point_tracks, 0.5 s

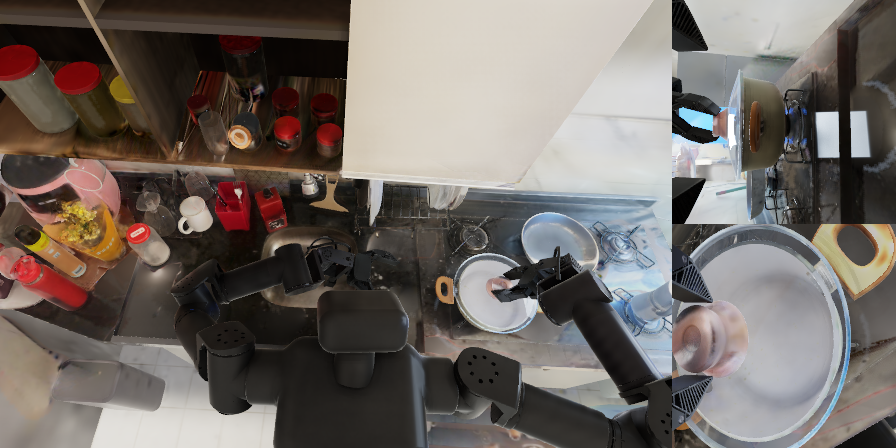R 477 177 1117, -30 23 93, -67 64 -38, 65. L 190 169 1122, 93 28 25, 12 -86 50, 103. Camera 1271, 2 -49 -87
0: (533.2, 281.5, 1.006)
1: (508.6, 275.3, 1.133)
2: (493.5, 295.9, 1.101)
10: (363.9, 271.8, 1.092)
11: (402.3, 262.9, 1.153)
12: (400.6, 302.4, 1.091)

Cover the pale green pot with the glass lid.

0: (532.4, 282.5, 1.011)
1: (509.8, 273.8, 1.142)
2: (490.9, 299.8, 1.101)
10: (363.9, 271.8, 1.092)
11: (402.3, 262.9, 1.153)
12: (400.6, 302.4, 1.092)
